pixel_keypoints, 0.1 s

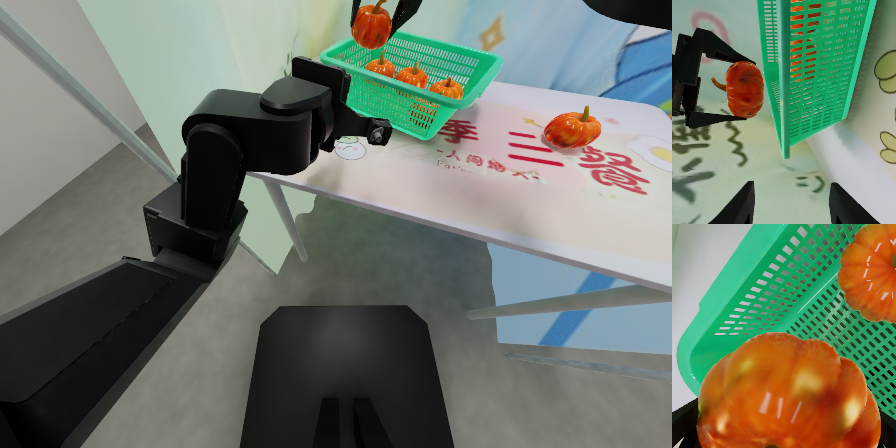R 74 -414 394, -30 32 90, 95 9 29, 79. L 2 -214 309, 34 -70 62, -15 62 77, 39. Base. Camera 288, 0 -50 -87

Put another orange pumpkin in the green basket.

R568102509512192509552219504 L469345500499337506504270493 B500500500
